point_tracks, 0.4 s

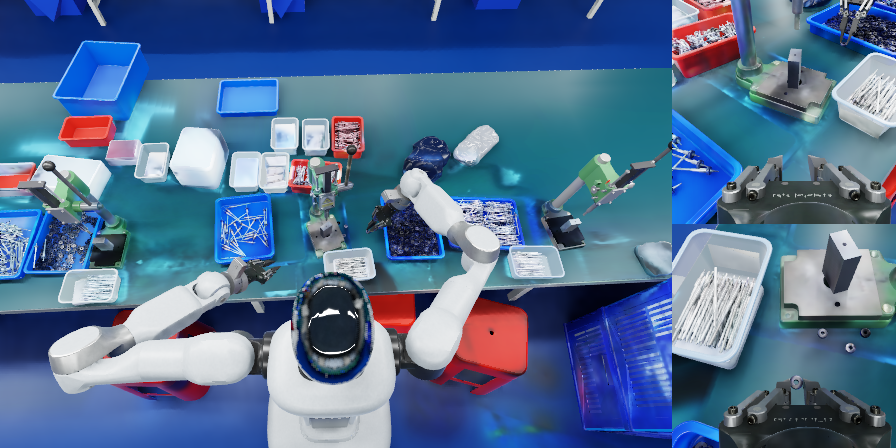R 130 26 1504, -49 56 67, -35 -83 44, 13. L -215 145 1356, 50 -16 85, 73 61 -31, 27. Camera 1407, 2 -47 -88
0: (386.2, 213.2, 1.424)
1: (370.4, 234.1, 1.497)
2: (367.2, 227.1, 1.512)
10: (253.1, 273.7, 1.254)
11: (280.5, 268.8, 1.349)
12: (271.6, 260.4, 1.364)

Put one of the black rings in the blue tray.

0: (401.8, 209.0, 1.435)
1: (384.6, 228.4, 1.511)
2: (382.7, 224.2, 1.520)
10: (253.1, 273.7, 1.254)
11: (280.7, 268.9, 1.349)
12: (271.6, 260.3, 1.364)
